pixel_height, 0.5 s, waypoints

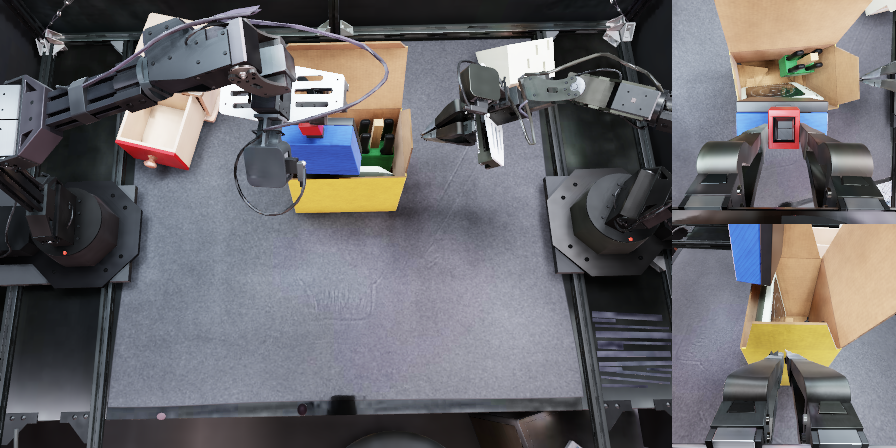R 137 792 381, -82 58 -2, -4 -1 100, 0. L -42 673 350, 23 96 17, 97 -22 -9, 27. Camera 1010, -1 96 29, 100 1 0

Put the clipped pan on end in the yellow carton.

R428135218499501501501 L312087343502492503473
